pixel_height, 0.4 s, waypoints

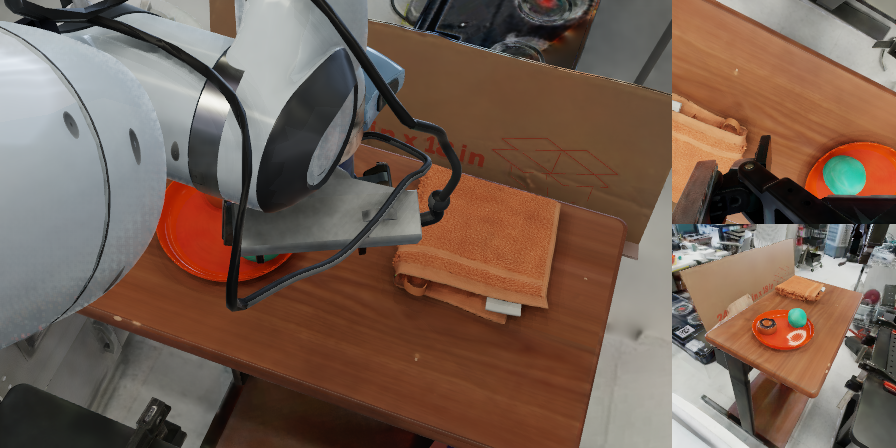R -23 674 433, 0 100 -1, -99 0 -10, 89. Camera 874, 0 82 57, 100 0 0

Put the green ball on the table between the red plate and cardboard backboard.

R263202102501460499500
